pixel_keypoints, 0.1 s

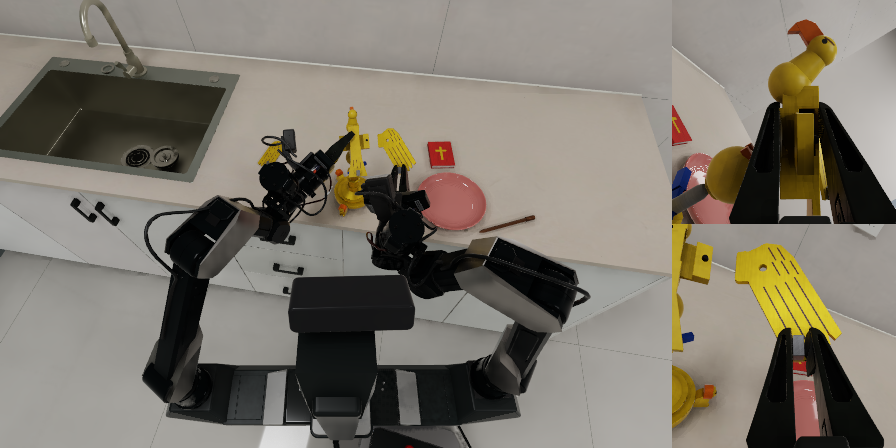R 125 -105 738, 16 -89 43, 88 -6 -46, 7. L 26 -181 786, 70 -71 3, 6 2 -100, 24. Camera 798, -2 -50 -87

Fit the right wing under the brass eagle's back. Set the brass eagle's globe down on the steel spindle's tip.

R557501500558423498567420503 L473435511512375528511377497
